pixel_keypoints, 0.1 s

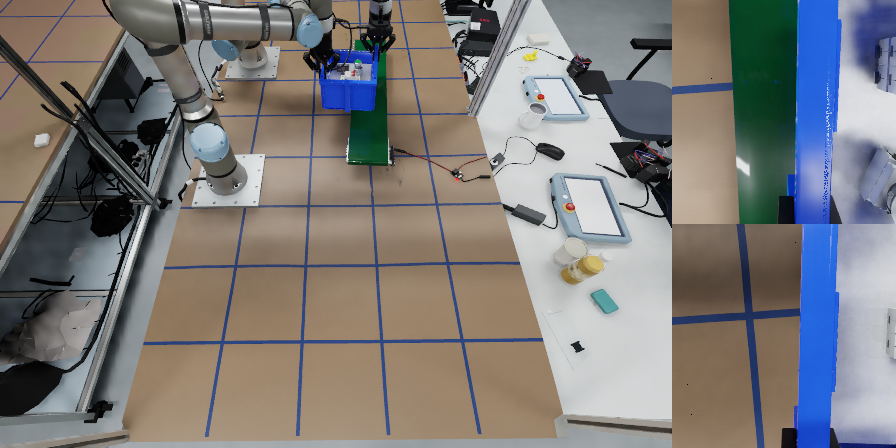R -49 -552 1177, 1 48 87, 100 5 -4, 15. L 156 -652 1231, 2 49 87, -100 -5 5, 15. Camera 995, -2 -49 -87

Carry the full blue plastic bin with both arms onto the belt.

R505238505502285504508285505 L561209506553257505559257506
